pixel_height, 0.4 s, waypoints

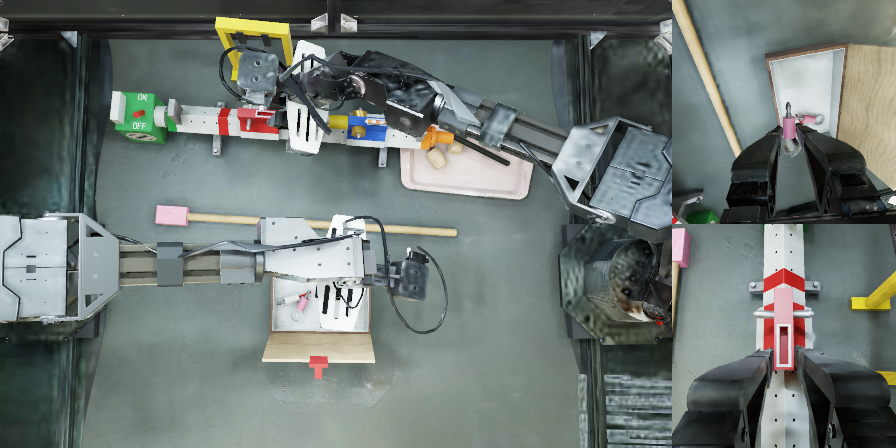R -88 787 248, -60 80 3, 8 1 100, 14. L 2 808 2, -6 99 -10, -11 -11 -99, 12. Camera 897, 1 99 10, 100 -1 0

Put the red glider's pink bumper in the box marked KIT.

R273115109499500499486 L344305049486508500488
